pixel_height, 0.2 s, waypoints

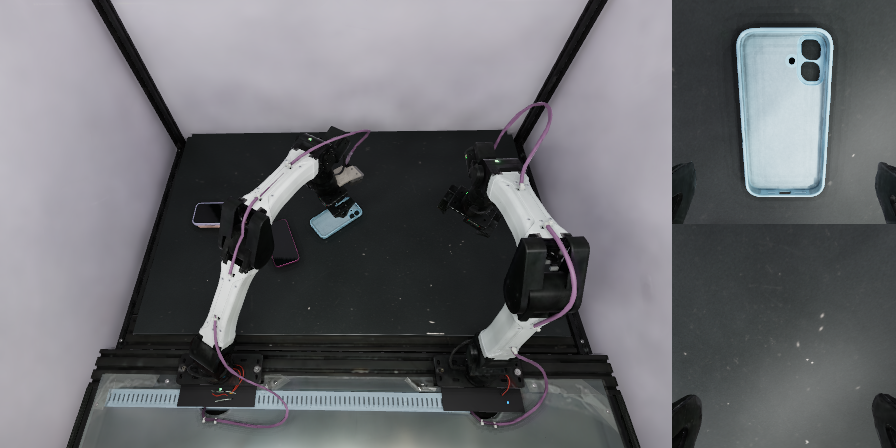R 301 815 498, 0 99 16, 81 10 -58, 93. L -33 846 582, 15 98 10, 59 -1 -81, 92. Camera 940, -3 86 52, 100 3 0

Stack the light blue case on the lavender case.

R462220125 L334202090501499502501
